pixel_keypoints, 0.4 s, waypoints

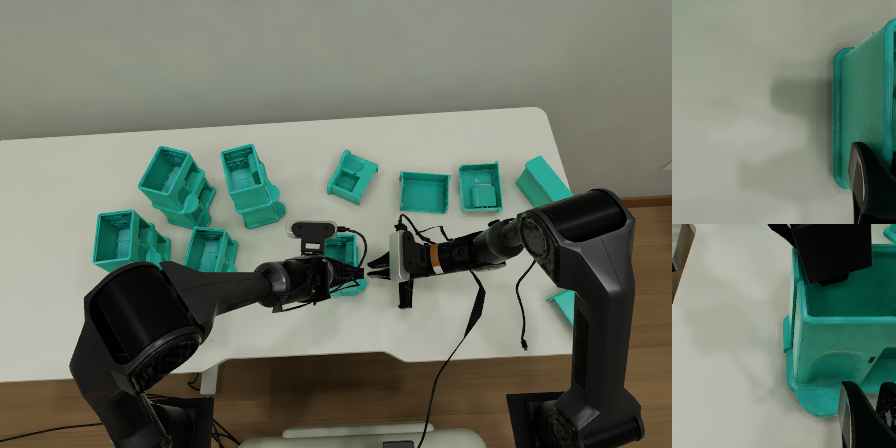R 75 91 825, -84 21 50, 1 -92 40, 13. L -29 91 817, 5 6 100, 100 1 -5, 2. Camera 852, -4 -40 -91

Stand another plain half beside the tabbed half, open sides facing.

R595554500538578502538559499 L480572500489567501481567500
